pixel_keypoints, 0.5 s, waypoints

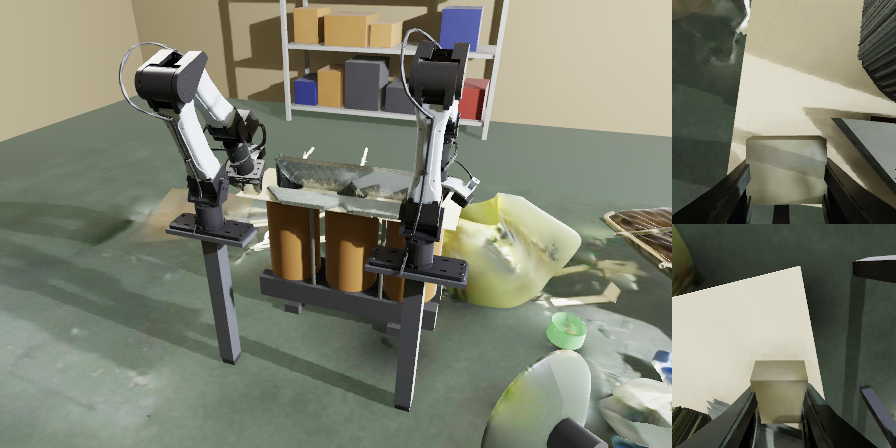R 242 -30 1169, 0 87 49, -54 41 -73, 29. L -242 -104 1312, 9 55 83, 98 9 -16, 45. Camera 986, 0 -87 -49

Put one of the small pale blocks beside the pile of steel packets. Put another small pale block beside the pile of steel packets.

R599422503597482498591491502 L406406500426448501407446500
